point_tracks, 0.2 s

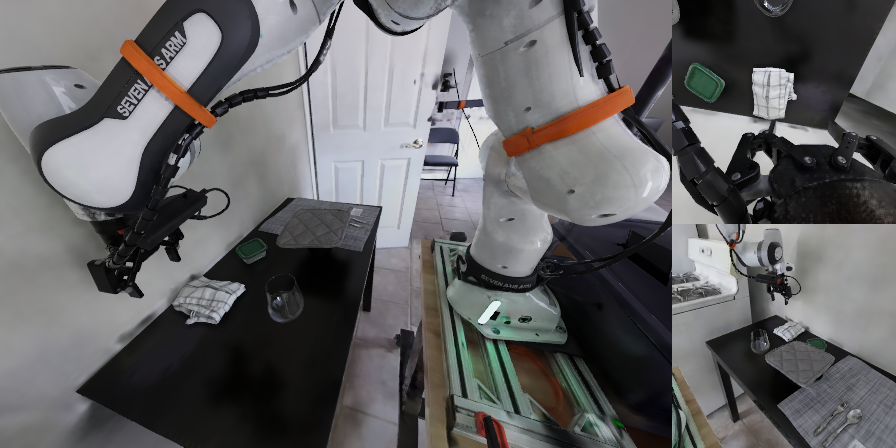R -361 110 431, -8 82 57, -13 55 -82, 87. Camera 481, -4 -84 -54
0: (132.1, 230.6, 0.363)
1: (178.6, 259.6, 0.475)
2: (135.4, 299.9, 0.387)

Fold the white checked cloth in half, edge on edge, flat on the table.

0: (133.5, 231.2, 0.366)
1: (179.5, 260.1, 0.477)
2: (136.8, 300.2, 0.389)
